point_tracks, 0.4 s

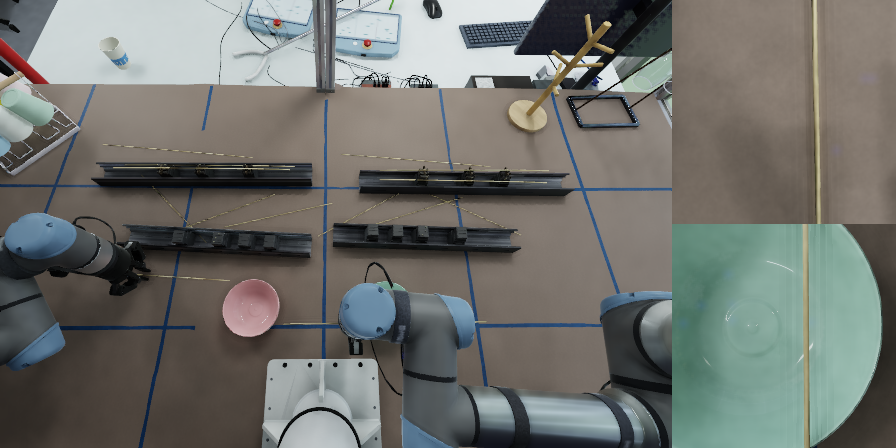R 39 235 709, -2 37 93, 1 93 -37, 19. L -504 131 785, -3 36 93, 6 -93 37, 19. Camera 808, 2 -37 -93
0: (356.9, 319.8, 0.597)
1: (352.4, 314.8, 0.716)
2: (352.9, 332.3, 0.701)
10: (112.9, 263.0, 0.673)
11: (145.5, 266.8, 0.792)
12: (141.0, 281.8, 0.778)

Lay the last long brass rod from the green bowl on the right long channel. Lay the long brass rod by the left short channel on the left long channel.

0: (356.9, 319.8, 0.597)
1: (352.4, 314.8, 0.716)
2: (352.8, 332.3, 0.701)
10: (114.3, 263.5, 0.677)
11: (146.5, 267.2, 0.796)
12: (142.1, 282.0, 0.782)
